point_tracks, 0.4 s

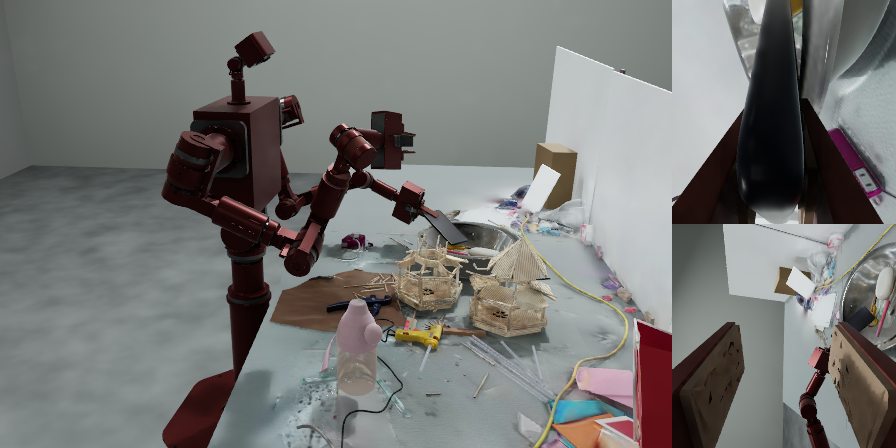R 193 -212 1667, 64 -4 77, -1 100 5, 37. L 346 -26 2238, 84 47 -28, -21 74 64, 10. Base. Head 1 55. Camera 868, 0 -94 -34
0: (382.7, 140.7, 1.575)
1: (409.5, 132.8, 1.666)
2: (409.1, 154.5, 1.669)
10: (404.3, 200.9, 2.272)
11: (432.4, 219.8, 2.248)
12: (435.0, 213.4, 2.229)
base: (0.000, 0.000, 0.000)
head: (0.016, 0.961)

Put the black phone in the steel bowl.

0: (382.7, 140.7, 1.575)
1: (409.4, 132.8, 1.666)
2: (409.1, 154.4, 1.669)
10: (404.1, 201.4, 2.273)
11: (431.1, 222.8, 2.257)
12: (435.8, 211.5, 2.223)
base: (0.000, 0.000, -0.001)
head: (0.016, 0.960)
